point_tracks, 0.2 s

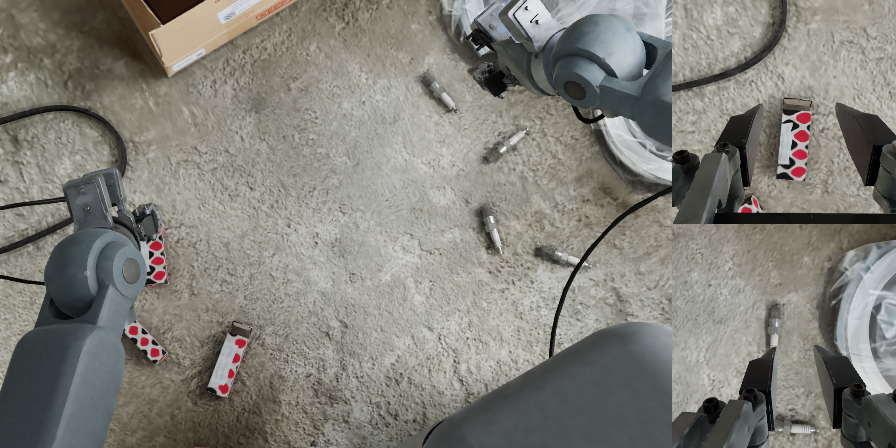R 189 -210 1385, -29 -13 95, 70 -70 12, 25. L -271 -14 1361, -8 -23 97, 97 -24 2, 48. Camera 1476, 0 -17 -99
0: (520.2, 63.7, 1.271)
1: (466.7, 77.1, 1.382)
2: (490.2, 53.7, 1.388)
10: (116.9, 234.8, 1.245)
11: (153.5, 206.8, 1.362)
12: (102.8, 219.3, 1.360)

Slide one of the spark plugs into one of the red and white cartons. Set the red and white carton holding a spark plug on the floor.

0: (503.6, 64.3, 1.296)
1: (460.6, 85.3, 1.411)
2: (482.9, 63.1, 1.416)
10: (122.6, 237.5, 1.266)
11: (160.9, 221.6, 1.386)
12: (111.6, 232.1, 1.384)
